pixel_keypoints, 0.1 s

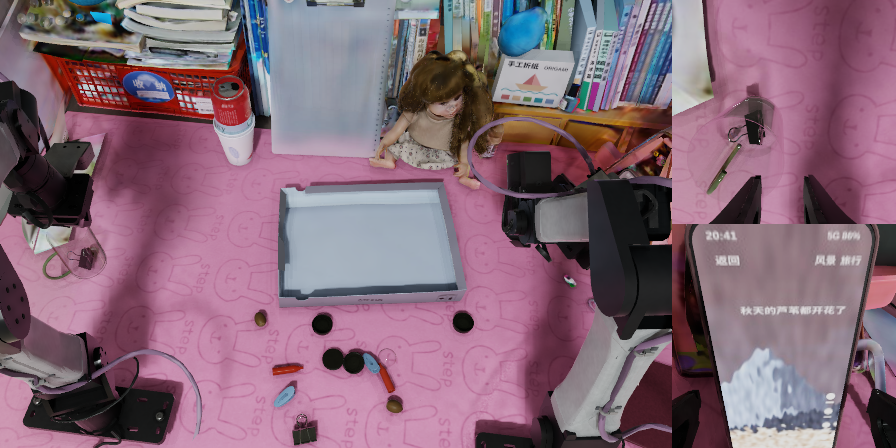R 418 -6 921, 84 -2 55, 37 76 -54, 88. L -390 -6 866, 3 40 92, 100 3 -4, 21. Camera 834, 0 -58 -81

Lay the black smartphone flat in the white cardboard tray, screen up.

R713495500739456502781535499 L238466484294541465269534479
